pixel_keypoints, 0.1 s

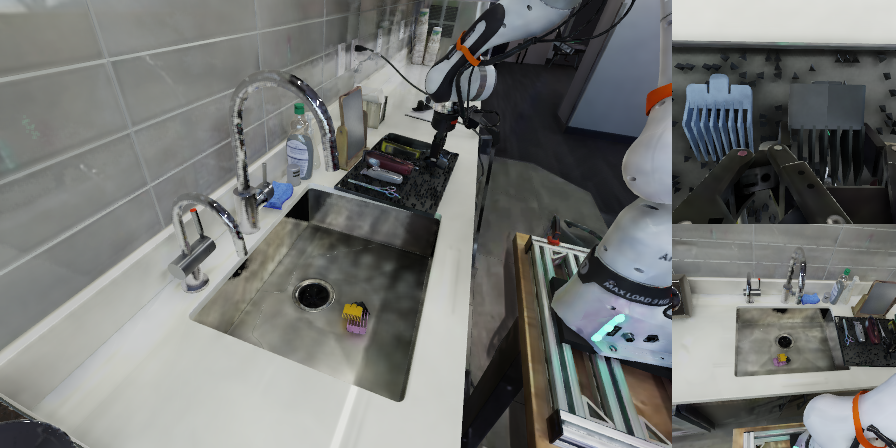R 327 -208 1086, -5 81 58, -42 51 -75, 52. Camera 688, 5 -80 -60

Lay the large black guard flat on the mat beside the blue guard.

R604358512597407499595412527
